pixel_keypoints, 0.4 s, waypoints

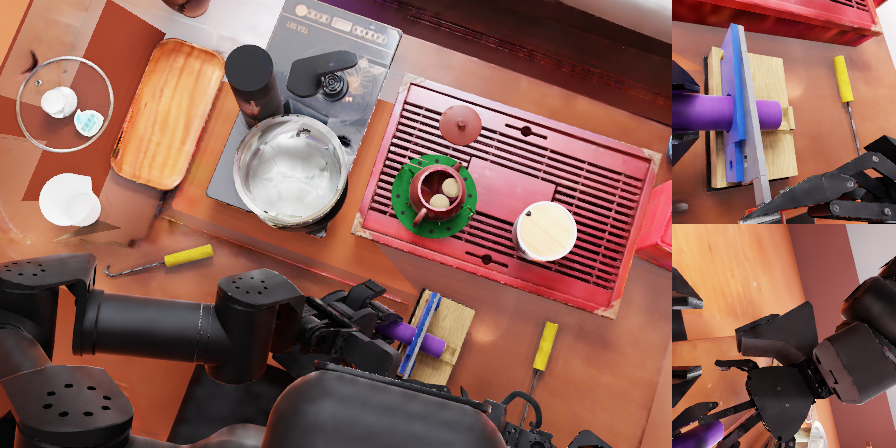R 75 254 1102, -91 -30 29, 39 -85 36, 42. L 80 158 1184, 63 12 76, -38 91 17, 29. Camera 1252, 0 -16 -99

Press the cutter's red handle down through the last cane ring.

R624827525540801532555747519 L503650500549661498554645502
